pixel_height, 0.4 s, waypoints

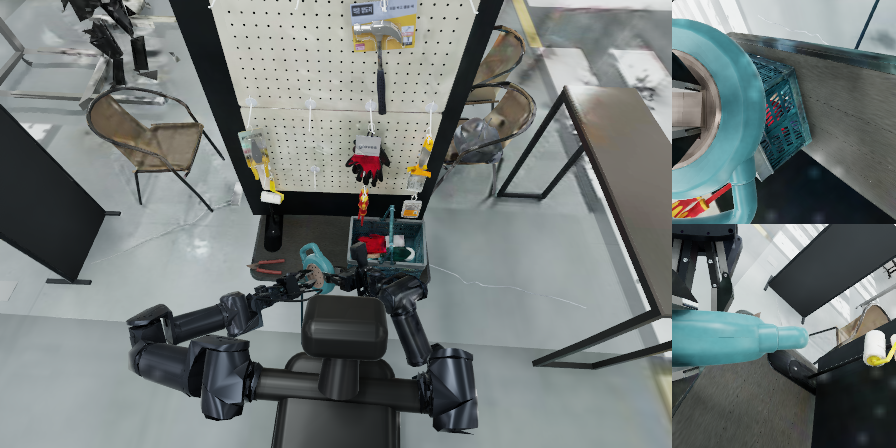R -21 1138 512, -70 55 45, 70 42 58, 43. L -95 1182 518, 72 41 57, -29 -56 77, 27. Camera 1374, 0 85 53, 100 0 0

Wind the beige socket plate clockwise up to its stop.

R331273237500500500457 L307279197491495494514
